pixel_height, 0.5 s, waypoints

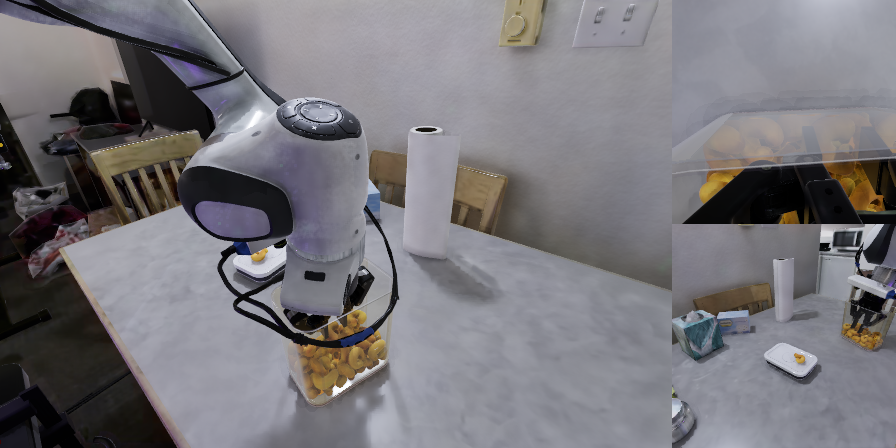R -26 381 379, -2 96 28, 84 -13 52, 30. Camera 440, -3 48 88, 100 5 0

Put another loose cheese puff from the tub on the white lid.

R331325055501501499499
